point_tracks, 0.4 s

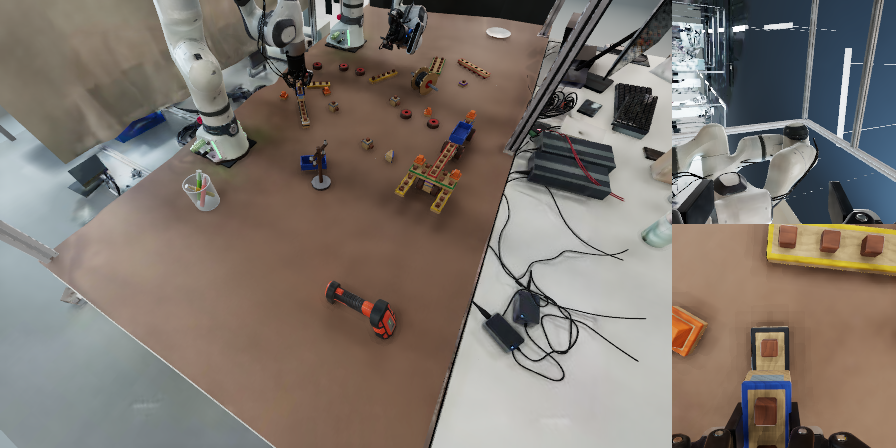R -165 -606 1278, 2 55 83, 98 -17 9, 32. L 208 -820 1152, -56 30 -77, 28 -81 -52, 80. Camera 765, -2 -56 -83
0: (296.6, 65.3, 1.178)
1: (294.5, 92.9, 1.276)
2: (305.8, 91.5, 1.281)
10: (397.5, 32.8, 1.244)
11: (390.8, 11.6, 1.126)
12: (381.7, 40.0, 1.177)

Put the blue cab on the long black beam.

0: (296.8, 66.4, 1.182)
1: (298.1, 93.4, 1.281)
2: (302.4, 92.9, 1.283)
10: (397.5, 32.9, 1.244)
11: (390.7, 11.7, 1.126)
12: (381.7, 39.9, 1.177)
